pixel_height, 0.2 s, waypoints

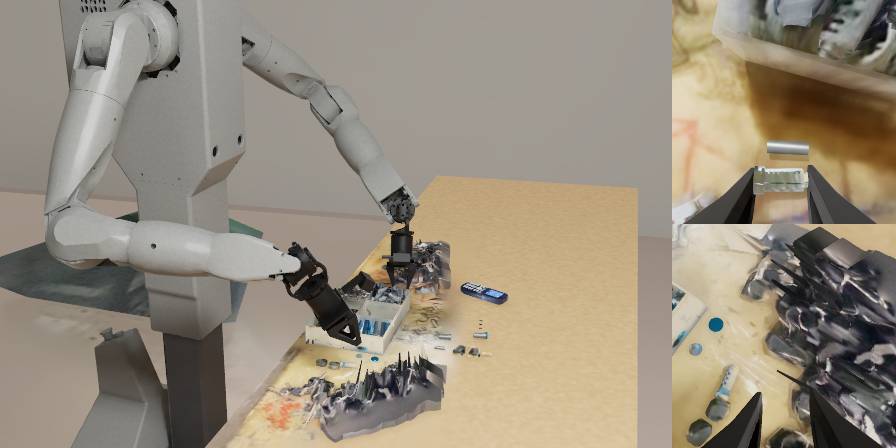R 35 765 1419, 55 82 15, 26 0 -96, 29. L 168 859 1850, -3 94 -33, -100 0 8, 31. Base. Camera 874, 0 34 94, 100 0 0

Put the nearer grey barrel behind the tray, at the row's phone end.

R353338109501500500500 L400273056501501499493 B500500500
